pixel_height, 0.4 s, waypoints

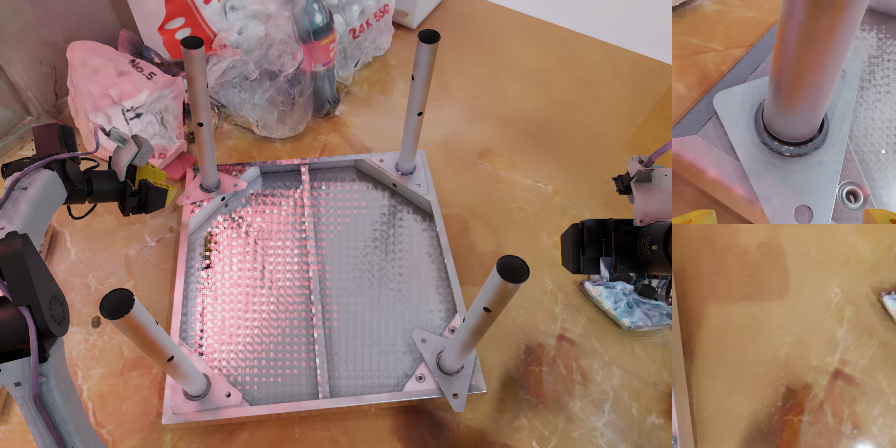R 351 525 297, -2 89 46, 100 2 0, 94. L -321 698 541, 74 50 45, 58 -15 -80, 46. Camera 831, 0 84 54, 100 0 0

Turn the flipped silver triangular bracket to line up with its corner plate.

R613253303498501499501 L172183120502501502501
